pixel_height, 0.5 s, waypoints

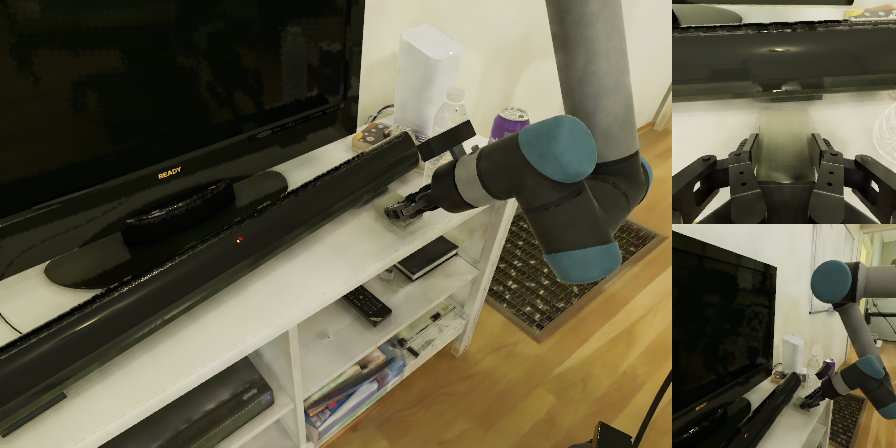R 117 438 572, -47 70 54, 75 0 66, 46. Camera 768, 0 64 77, 100 -1 0

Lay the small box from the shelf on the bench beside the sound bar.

R405207327500500500488
